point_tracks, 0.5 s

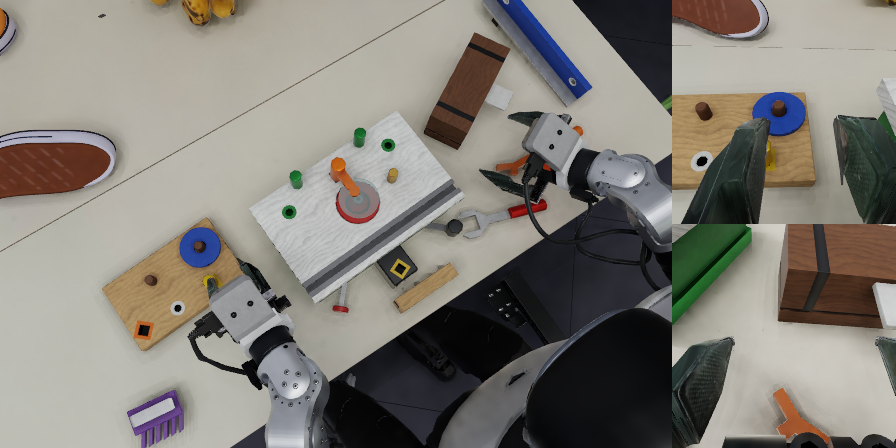R 229 -108 768, -69 -34 64, 49 -87 6, 82. L -134 60 679, -54 -64 54, 82 -56 15, 35. Camera 771, 1 -25 -97
0: (586.4, 169.6, 0.691)
1: (484.2, 177.7, 0.765)
2: (518.6, 114.1, 0.771)
10: (273.4, 348.8, 0.613)
11: (245.4, 260.5, 0.683)
12: (207.1, 286.5, 0.674)

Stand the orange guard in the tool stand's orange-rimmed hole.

0: (586.5, 169.6, 0.691)
1: (484.2, 177.7, 0.765)
2: (518.6, 114.1, 0.771)
10: (301.7, 287.7, 0.581)
11: (280.9, 204.5, 0.661)
12: (238.9, 226.9, 0.653)
